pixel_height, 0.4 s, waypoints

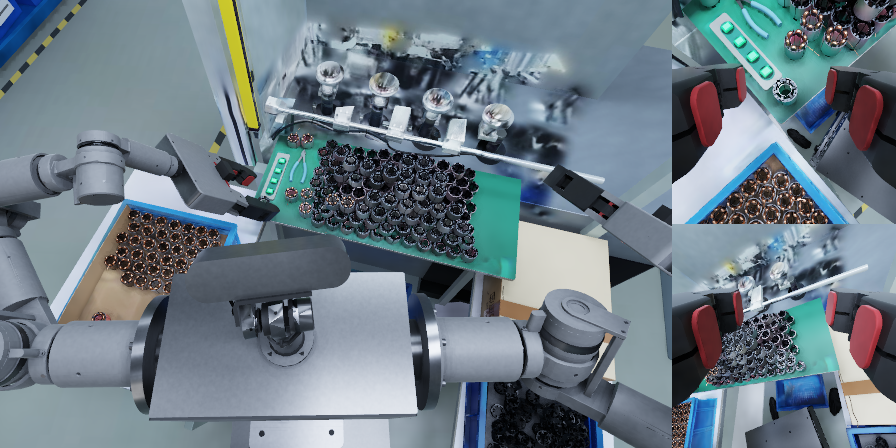R 458 612 369, 1 61 79, 86 40 -32, 106. L -181 919 543, 44 85 29, 51 3 -86, 106. Base. Head 7 48. Camera 1216, 2 89 45, 100 -2 0

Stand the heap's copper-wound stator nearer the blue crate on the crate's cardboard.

R583195604 L313194346493549513499 B500500500 E500500
